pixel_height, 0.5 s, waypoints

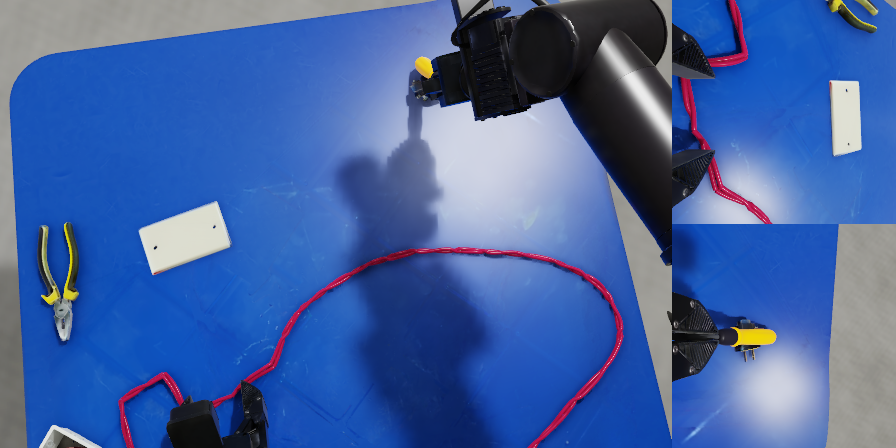R 141 909 400, -7 95 31, 97 0 24, 5. L -151 1010 15, -17 78 60, 96 0 28, 65. Camera 1028, 0 97 24, 100 0 0

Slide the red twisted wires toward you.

R446093117499500500495 L223412013498501499499
